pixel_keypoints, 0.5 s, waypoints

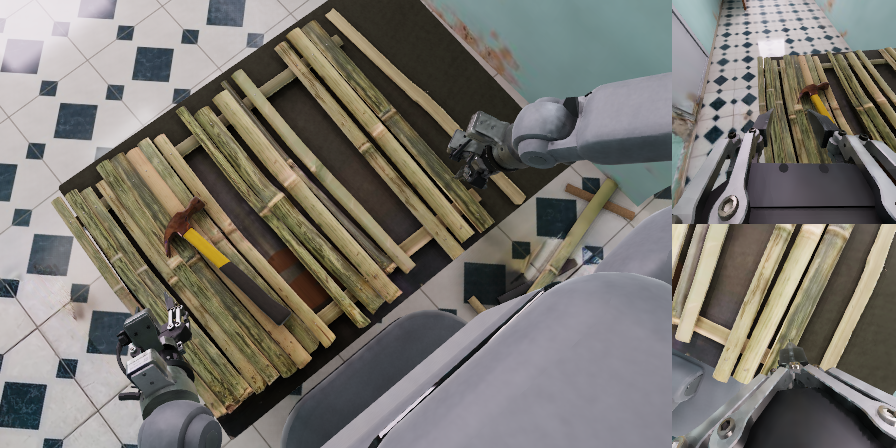R 243 -94 1152, -25 15 96, 34 -91 23, 0. L -310 135 971, -38 -48 79, 87 -48 12, 50. Camera 1157, 0 -24 -97

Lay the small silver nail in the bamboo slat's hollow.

R658358517629380519633374517 L328688500338603500299635500
